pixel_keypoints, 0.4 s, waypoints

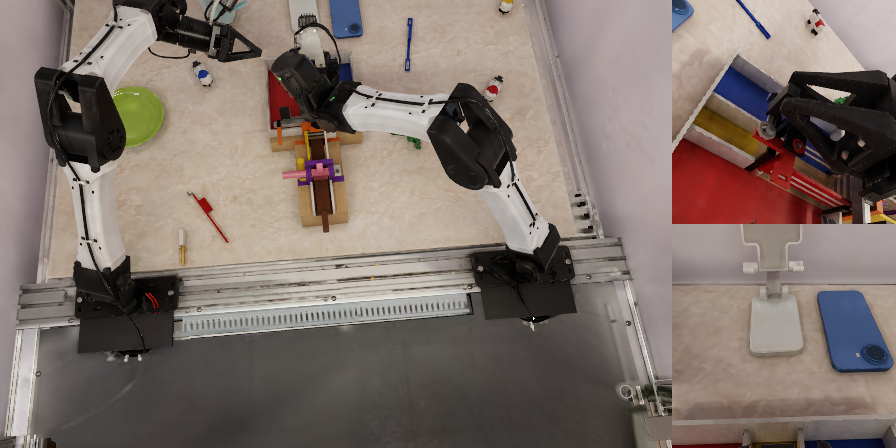R -52 -354 935, -7 -77 63, 100 -9 0, 29. L -168 -351 912, 91 12 40, 32 43 -85, 31. Camera 912, 0 -28 -96

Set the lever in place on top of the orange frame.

R482289459465244466492238466 L358216498422244494417239503
